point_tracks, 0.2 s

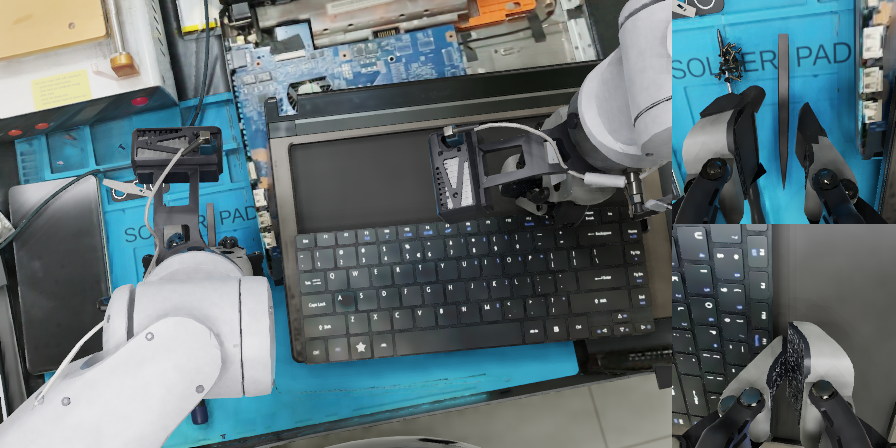R 165 -23 856, -25 31 92, -10 -95 30, 0. L -112 23 867, -9 -21 97, 100 -5 8, 17. Camera 896, 0 -15 -99
0: (594.6, 143.5, 0.746)
1: (528.7, 207.9, 0.853)
2: (525.1, 186.1, 0.859)
10: (203.6, 287.0, 0.750)
11: (230.0, 249.1, 0.869)
12: (187.3, 251.4, 0.866)

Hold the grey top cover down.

0: (622.1, 129.9, 0.710)
1: (546.2, 217.0, 0.812)
2: (536.5, 147.3, 0.828)
10: (198.7, 292.6, 0.724)
11: (250.6, 234.6, 0.840)
12: (157.4, 240.3, 0.834)
